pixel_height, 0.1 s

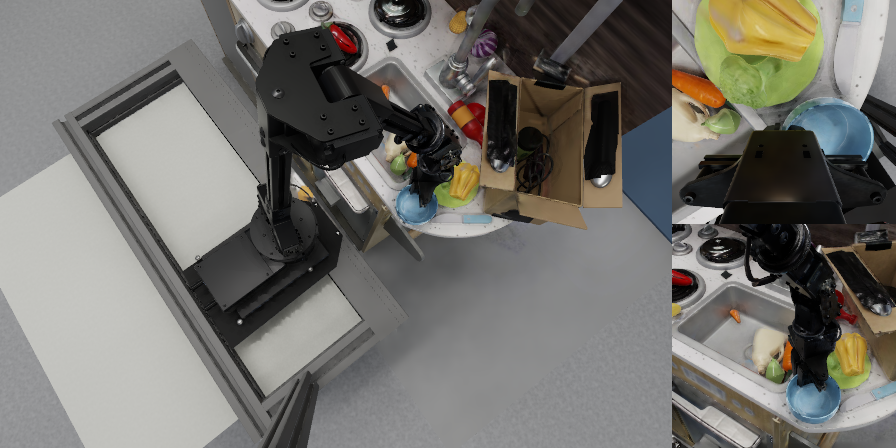R 148 591 214, 1 100 -3, -1 -3 -100, 6. Camera 691, 0 97 23, 100 0 0

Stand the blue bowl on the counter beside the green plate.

R417188091500499500494
